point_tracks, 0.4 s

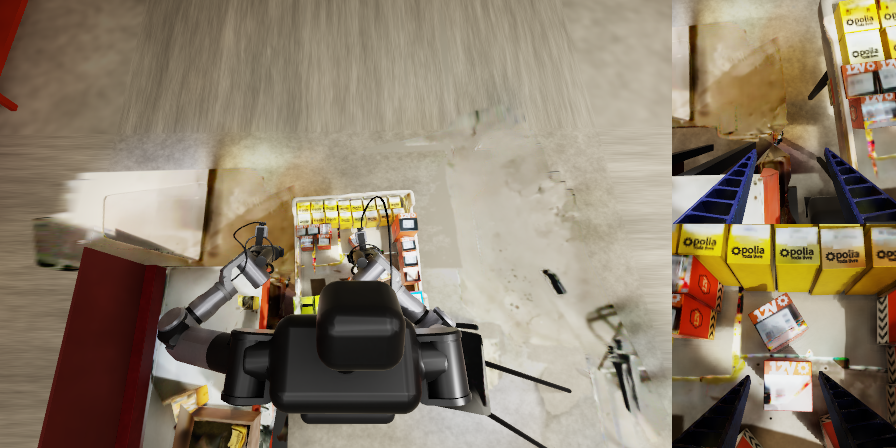R 106 111 1351, -7 -21 97, 98 -17 3, 67. L -266 94 1314, 3 -22 98, 100 2 -2, 70. Camera 1450, -1 -30 -95
0: (366.1, 259.9, 1.234)
1: (351.1, 252.4, 1.350)
2: (371.7, 248.7, 1.353)
10: (263.0, 256.4, 1.196)
11: (281.3, 247.4, 1.313)
12: (259.3, 246.8, 1.315)

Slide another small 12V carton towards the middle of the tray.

0: (365.4, 263.3, 1.234)
1: (351.3, 254.6, 1.351)
2: (372.4, 252.5, 1.352)
10: (262.9, 256.4, 1.196)
11: (281.3, 247.4, 1.313)
12: (259.2, 246.8, 1.315)
